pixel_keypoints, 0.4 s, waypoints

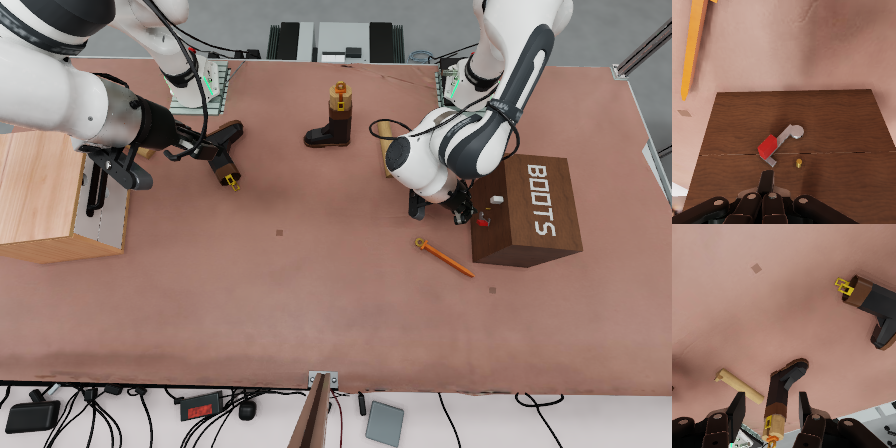R -260 -163 605, 32 -2 95, -79 -56 25, 49. L 376 -36 812, 72 30 63, 12 -94 32, 0. Camera 936, 0 -32 -95

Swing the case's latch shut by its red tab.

R322357500387396499362369501 L621487533639503532639510535
